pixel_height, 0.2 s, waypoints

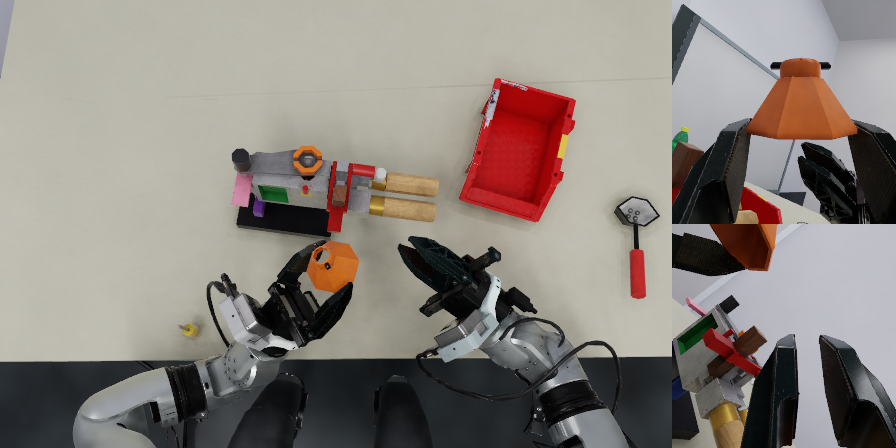R 82 628 141, -78 -42 47, 58 -76 29, 14. L -5 617 116, 56 -64 53, 47 -28 -84, 54. Camera 823, 0 97 26, 100 0 0

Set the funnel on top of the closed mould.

R424243191476501504499 L344262212515508514485
